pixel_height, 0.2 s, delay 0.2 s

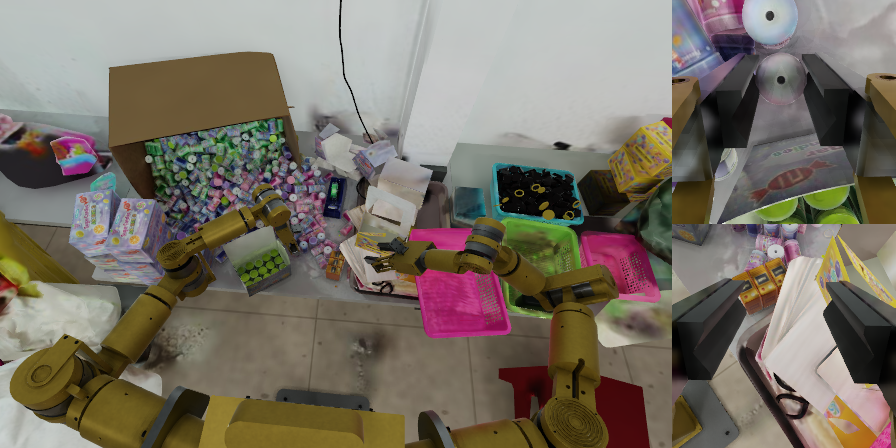R 132 987 463, -44 79 43, 68 -1 73, 46. L -124 1195 579, 15 99 5, 33 0 -94, 24. Camera 1243, 1 87 49, 100 -2 0

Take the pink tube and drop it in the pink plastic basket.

R373250263476518520502 L294242089500500500476
